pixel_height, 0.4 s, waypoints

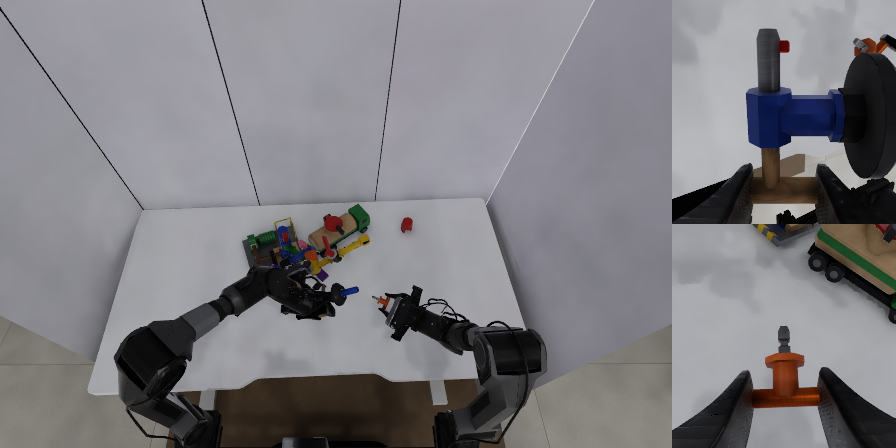R 132 973 398, -62 53 58, 43 -39 81, 35. L -33 901 345, 53 85 0, 85 -53 1, 34. Camera 1071, 0 83 56, 100 1 0

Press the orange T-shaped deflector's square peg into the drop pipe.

R386299153542476461465 L324312170500500500466
